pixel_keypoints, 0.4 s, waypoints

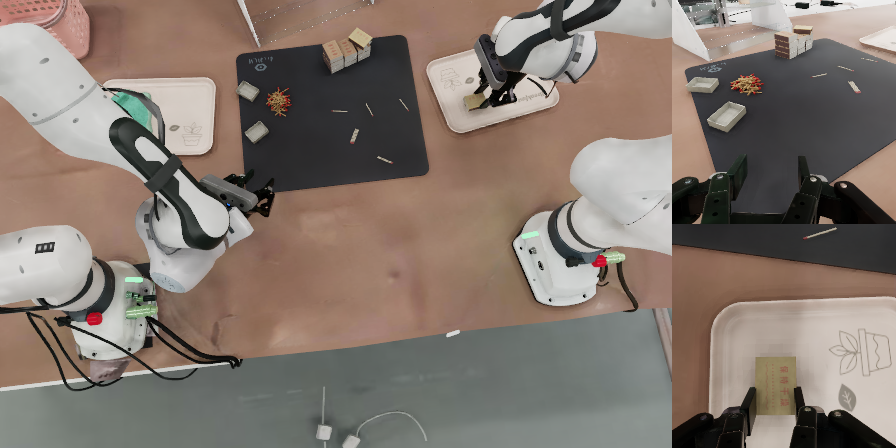R 371 -320 1115, -24 31 92, -28 -93 24, 37. L -180 -109 1051, 38 -63 68, 90 42 -12, 50. Camera 1040, -1 -25 -97

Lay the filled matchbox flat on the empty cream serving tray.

R672268500648325501641300499 L399478499438440500414425500
